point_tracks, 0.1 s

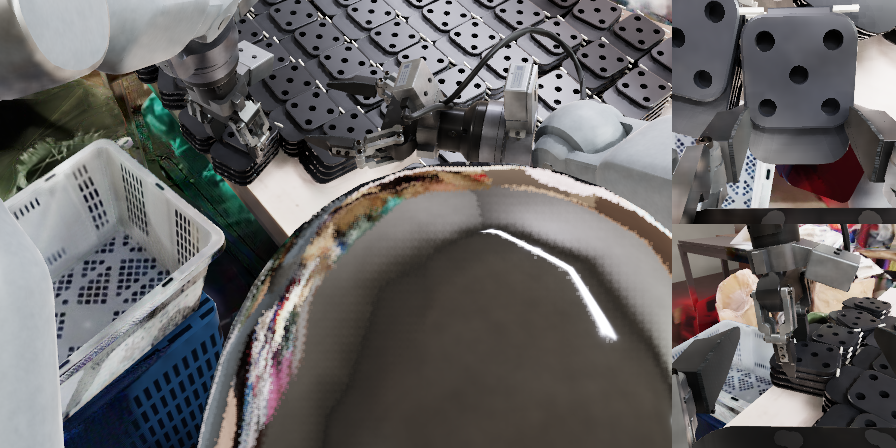R -18 -130 947, -96 -16 25, 28 -78 56, 86. L -122 -96 1048, 10 45 89, 83 45 -32, 56. Camera 827, 0 -58 -81
0: (422.2, 125.1, 0.917)
1: (306.4, 145.1, 0.917)
2: (332.9, 79.7, 0.976)
10: (219.4, 93.8, 0.941)
11: (264.3, 161.8, 1.036)
12: (216.9, 136.6, 1.060)

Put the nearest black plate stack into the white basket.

0: (421.9, 125.2, 0.917)
1: (306.2, 145.3, 0.917)
2: (332.5, 80.2, 0.976)
10: (217.6, 88.0, 0.931)
11: (250.6, 150.5, 1.031)
12: (228.6, 139.0, 1.043)
